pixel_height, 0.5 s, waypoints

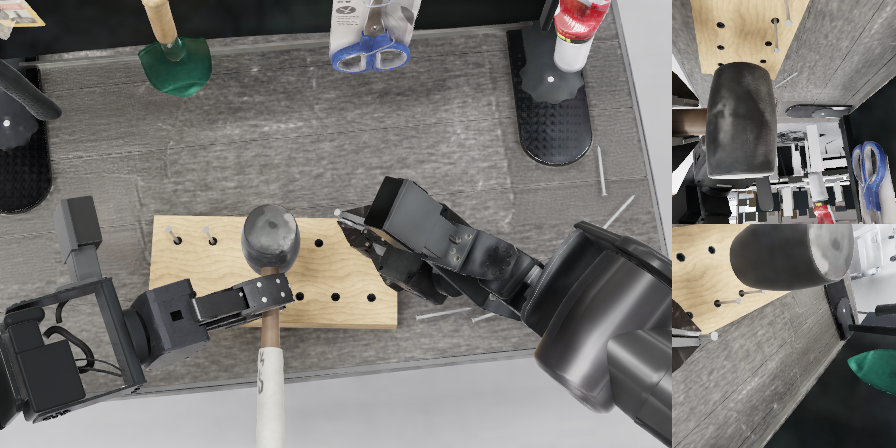R 21 1025 315, -65 63 43, 48 -11 87, 2. L -59 968 233, 87 35 35, 36 -93 4, 21. Camera 1112, 0 96 30, 100 0 0

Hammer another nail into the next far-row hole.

R333241065501513525498 L270296143500500499479
